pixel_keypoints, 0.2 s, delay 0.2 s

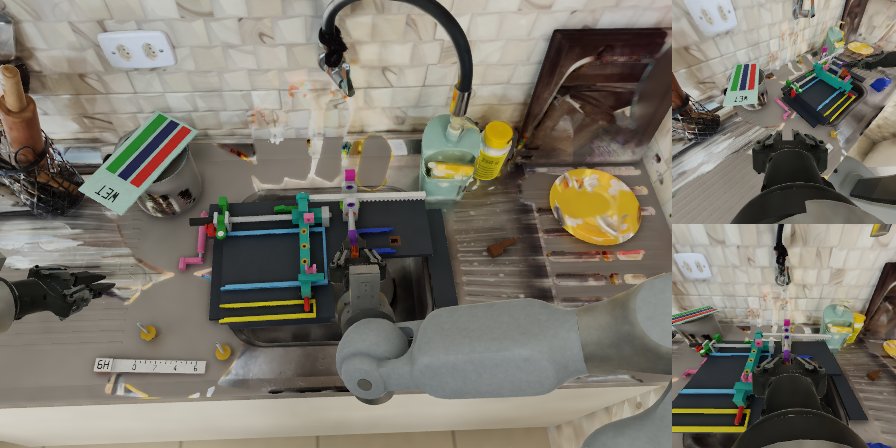R 30 25 921, -5 -50 86, 100 -5 3, 13. L -376 93 849, 37 -5 93, 80 53 -29, 22. Camera 952, 0 -48 -88

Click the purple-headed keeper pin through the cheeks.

R523577500511518500523517500 L205605500280596500263575500
